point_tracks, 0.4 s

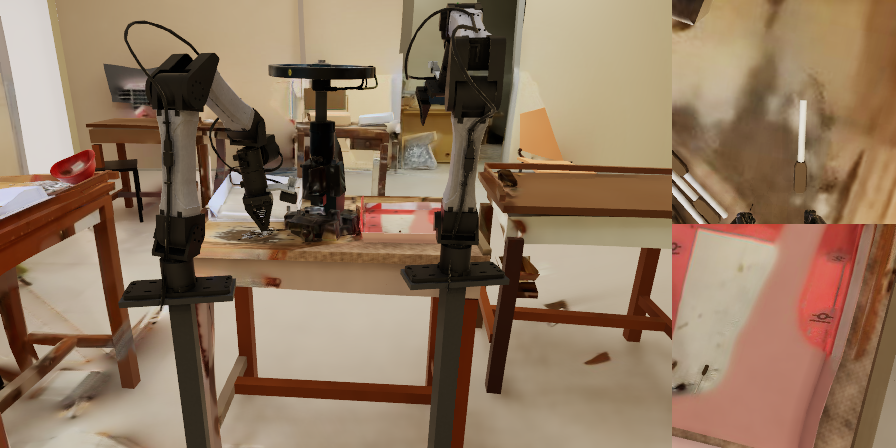R 262 -259 1162, -5 72 70, 99 -4 12, 94. L -181 4 1181, 14 93 32, 9 31 -95, 17. Camera 413, 0 -95 -31
0: (452.7, 73.7, 1.079)
1: (419.4, 119.6, 1.156)
2: (464.0, 118.9, 1.169)
10: (254.4, 179.5, 1.142)
11: (263.5, 228.1, 1.163)
12: (264.4, 223.4, 1.198)

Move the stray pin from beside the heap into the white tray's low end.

10: (256.5, 190.4, 1.144)
11: (265.3, 238.8, 1.164)
12: (265.6, 234.0, 1.199)
